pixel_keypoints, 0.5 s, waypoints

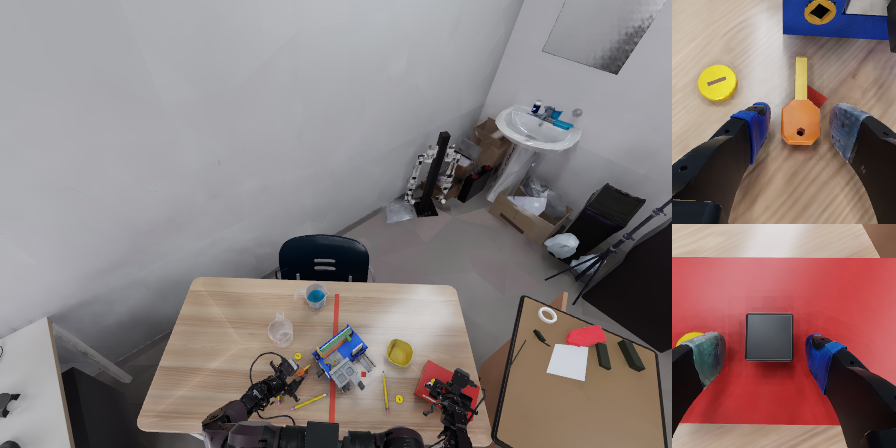R 384 557 1052, 29 9 95, 88 37 -30, 50. L -131 548 1151, 62 -2 79, 66 56 -50, 37. Camera 1238, 1 -67 -74

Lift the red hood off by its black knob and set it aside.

R613766471596732475620747477 L440744478472732472462709478
